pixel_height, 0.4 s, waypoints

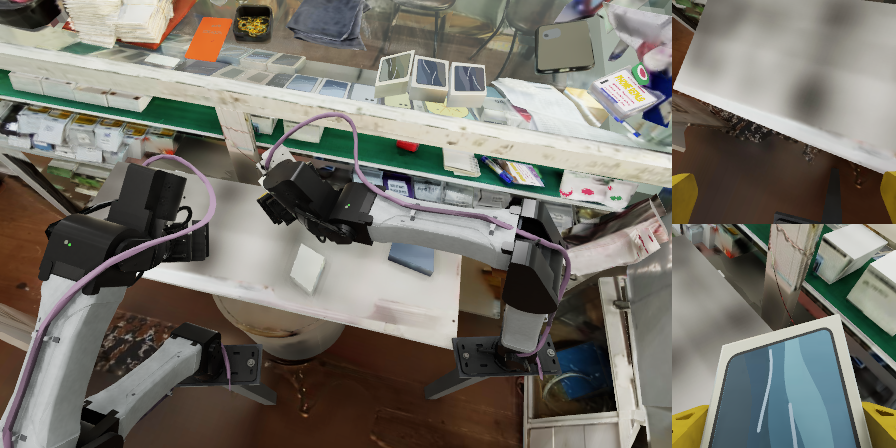R -108 599 428, -45 53 72, 78 -16 60, 67. L -299 560 297, -30 80 52, 95 26 15, 94. Camera 849, -1 87 50, 100 1 0

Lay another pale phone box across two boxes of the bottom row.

R293160309507510510483 L165254269501500492501
